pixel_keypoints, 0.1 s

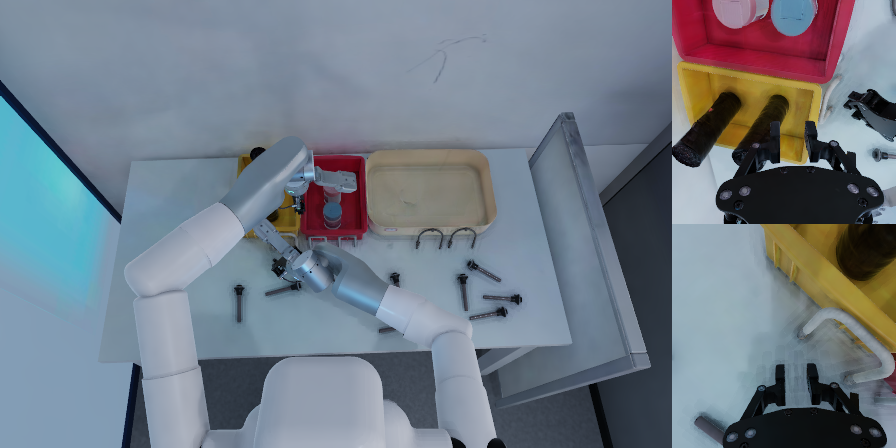R -149 93 1318, -39 -6 92, 67 -70 24, 20. L -87 -60 1197, -1 20 98, 9 98 -20, 22. Camera 1262, 0 -43 -90

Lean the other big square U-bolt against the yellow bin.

R461556502442561501453542503 L447431493452465494450436494
